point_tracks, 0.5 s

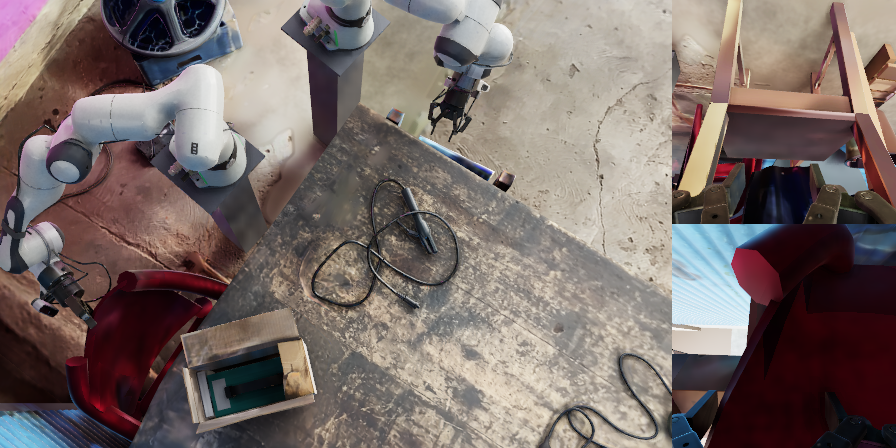R -662 294 2087, 68 71 -18, -1 26 96, 88. L 344 -289 2436, -31 84 44, 92 38 -9, 57. Camera 2015, 0 -23 -97
0: (72.9, 297.9, 2.109)
1: (93.7, 326.4, 2.035)
2: (105.0, 331.3, 2.139)
10: (455.1, 101.7, 2.383)
11: (452.3, 139.8, 2.432)
12: (430.3, 131.0, 2.439)

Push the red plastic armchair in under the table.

0: (71.6, 285.4, 2.099)
1: (94.5, 314.4, 2.032)
2: (104.8, 317.7, 2.137)
10: (455.1, 101.7, 2.383)
11: (452.2, 139.7, 2.432)
12: (430.3, 131.0, 2.439)
